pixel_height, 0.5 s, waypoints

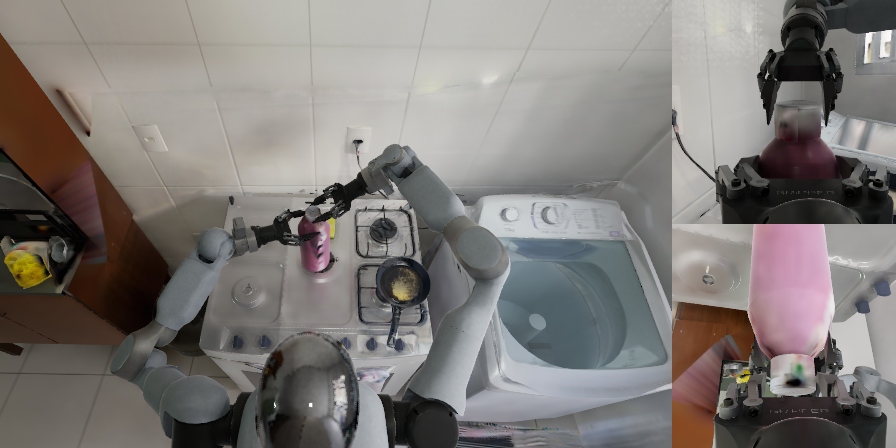R -49 894 644, -82 53 -22, 27 0 -96, 53. L -49 937 644, 93 9 36, 36 1 -93, 80. Camera 1190, 2 83 56, 100 -2 0

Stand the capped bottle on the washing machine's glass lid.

R313214297500500500447 L314222254500500500461
